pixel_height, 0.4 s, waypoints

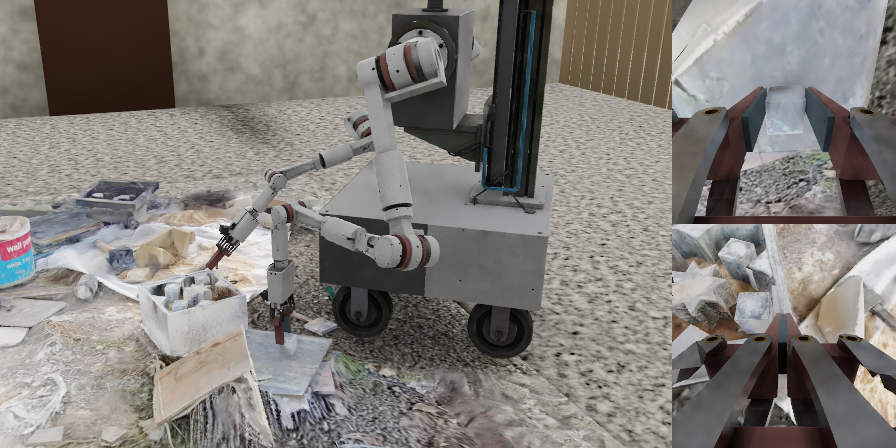R -370 845 1965, -63 73 -26, -38 0 92, 0. L -132 876 1590, 1 100 0, 33 0 95, 34. Base. Camera 995, 0 34 94, 100 0 0

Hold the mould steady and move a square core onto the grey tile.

R211264150500500500500 L284335119500500500466 B500500500
